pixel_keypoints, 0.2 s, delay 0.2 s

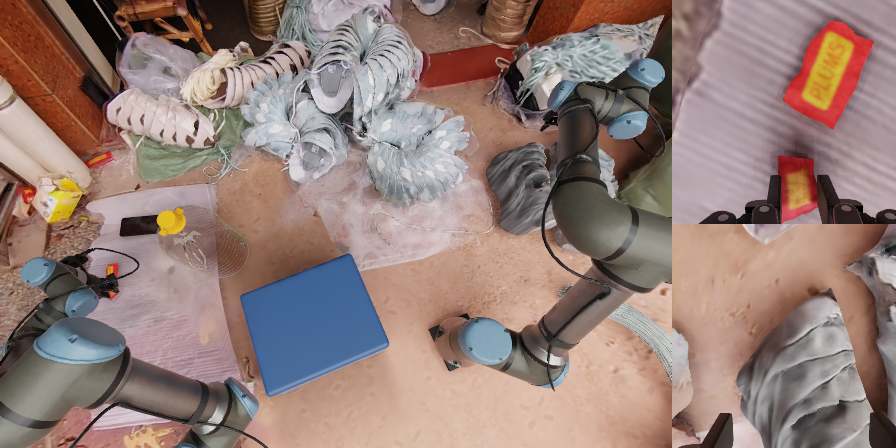R 728 -293 1123, -12 26 96, 85 52 -4, 88. L -775 236 1157, 0 35 94, 80 -56 21, 27. Camera 1172, 0 -35 -94

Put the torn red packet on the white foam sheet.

R745340500702357500730382500 L254592505287594506270611503
